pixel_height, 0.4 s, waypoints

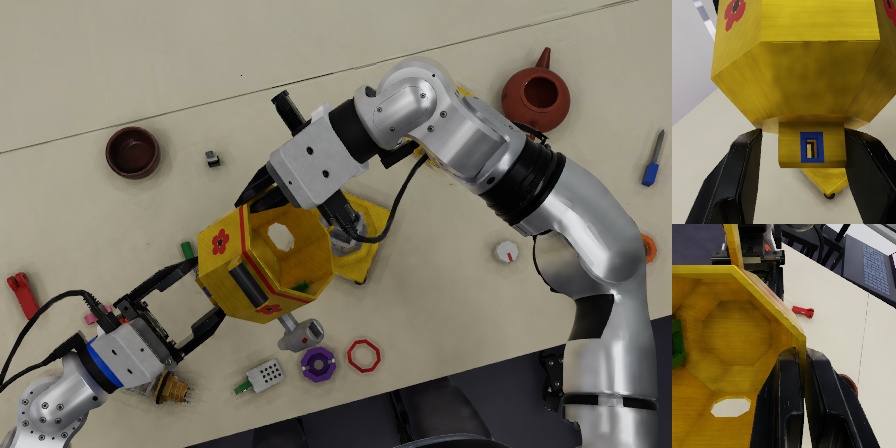R -74 584 147, -80 43 -41, -56 -33 76, 3. L -114 648 87, 77 5 63, 58 33 -74, 42. Camera 833, 0 98 21, 100 0 0

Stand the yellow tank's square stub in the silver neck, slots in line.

R247203252499499501497 L211287184500502500499
